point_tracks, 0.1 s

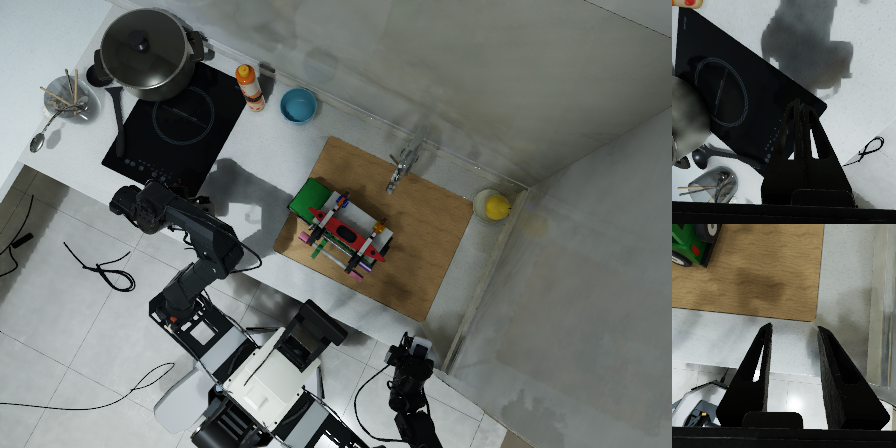R 190 289 1227, 24 -55 80, 93 36 -4, 30. L -366 -60 1258, 25 -29 92, 0 95 30, 0. Camera 1458, 1 -16 -99
0: (405.7, 377.8, 1.131)
1: (402.5, 335.8, 1.228)
2: (421.3, 343.2, 1.226)
10: (166.8, 213.1, 1.147)
11: (193.7, 204.2, 1.261)
12: (193.0, 196.7, 1.255)

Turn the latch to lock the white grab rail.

0: (405.7, 377.8, 1.131)
1: (402.5, 335.8, 1.228)
2: (421.4, 343.2, 1.226)
10: (165.4, 216.3, 1.149)
11: (190.7, 204.8, 1.262)
12: (189.2, 197.4, 1.255)
